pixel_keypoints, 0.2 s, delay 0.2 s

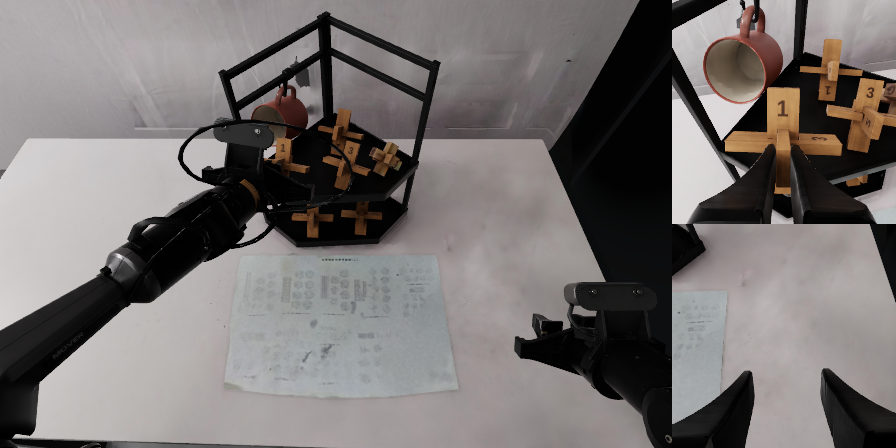R 310 139 526, 7 -15 99, 100 -1 -8, 44. L -99 -89 604, 20 -42 89, 97 19 -13, 8. Camera 715, -1 -57 -82

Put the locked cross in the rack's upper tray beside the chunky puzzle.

R776716500695647501746648500 L421441569452407559442405556
